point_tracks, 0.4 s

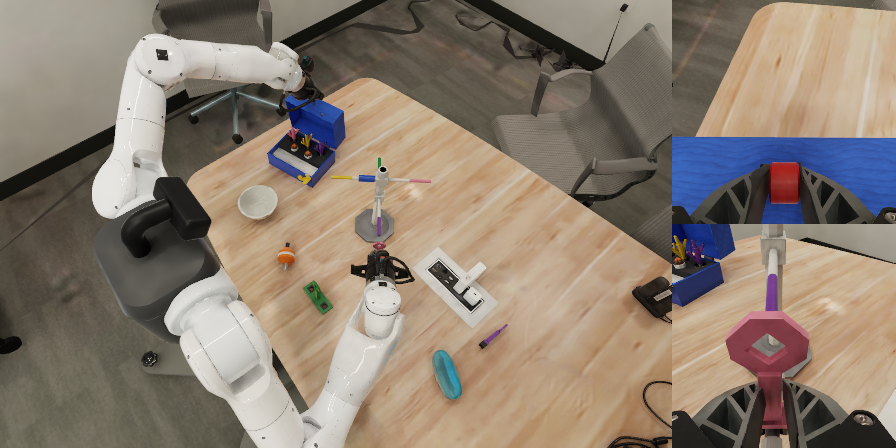R 115 83 1101, 6 -48 87, 100 6 -4, 12. L -75 -407 1299, 32 3 95, 82 48 -30, 16. Camera 1146, 0 -51 -86
0: (379.6, 280.7, 0.996)
1: (372.2, 253.9, 1.101)
2: (383.8, 254.5, 1.100)
10: (297.5, 85.0, 1.186)
11: (317.3, 100.5, 1.294)
12: (308.4, 96.2, 1.305)

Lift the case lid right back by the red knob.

0: (379.7, 280.7, 0.996)
1: (374.4, 254.0, 1.101)
2: (381.7, 254.4, 1.100)
10: (305.5, 80.1, 1.209)
11: (323.0, 94.7, 1.319)
12: (317.0, 91.8, 1.326)
